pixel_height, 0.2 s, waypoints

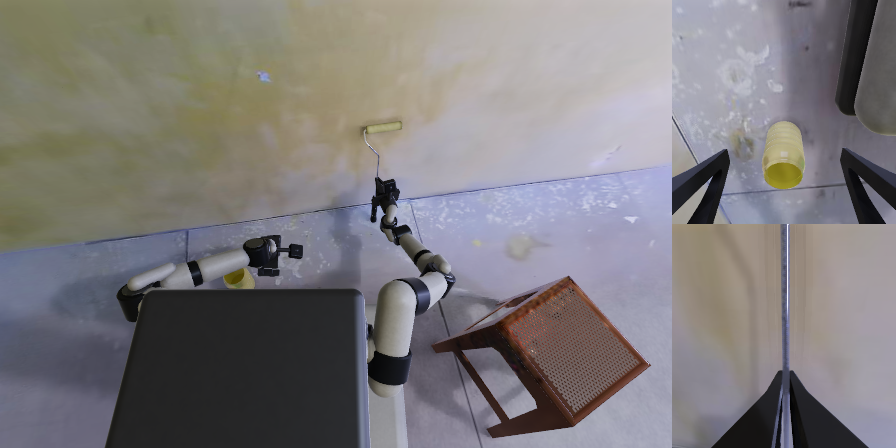R 145 1114 761, -30 0 95, 95 1 30, 5. L -225 1110 430, 0 100 2, 2 2 -100, 89. Camera 1387, -1 89 46, 100 1 0

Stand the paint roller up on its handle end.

R378180273500500500495 L273262277500500500500
